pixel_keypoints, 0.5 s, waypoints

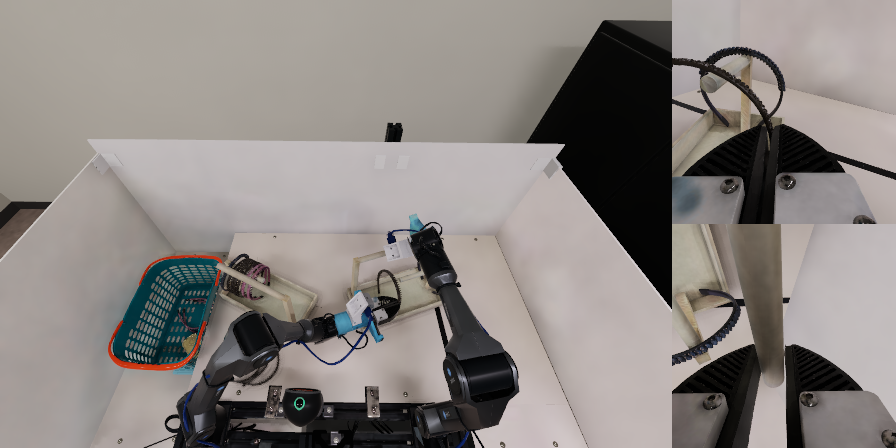R 255 58 838, 25 6 97, -27 -95 13, 17. L 180 246 841, 94 -23 24, 33 64 -69, 2. Camera 923, 1 -64 -77

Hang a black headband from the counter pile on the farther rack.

R585529500584533501582523498 L543627525579613523577607516
